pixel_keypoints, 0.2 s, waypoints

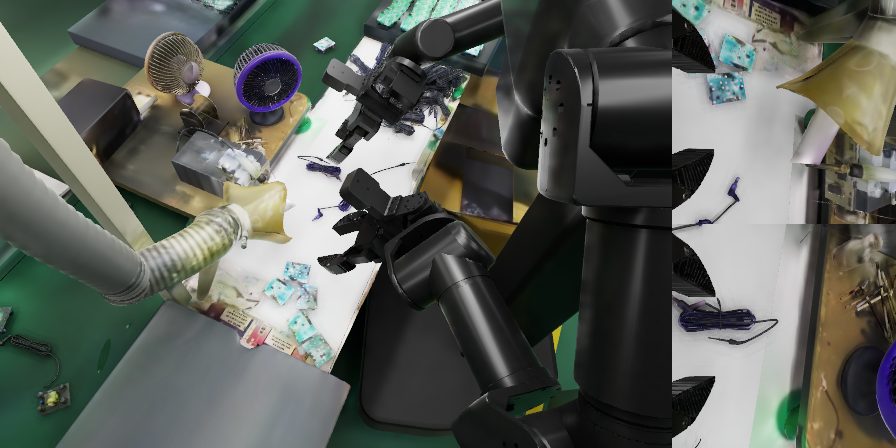R 0 -178 1032, -48 34 80, 28 -81 52, 69. L -8 41 845, -64 18 75, 36 -79 50, 68. Camera 849, 0 -53 -85

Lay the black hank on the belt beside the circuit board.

R526350498494410499503372496 L540517500504503502486563498
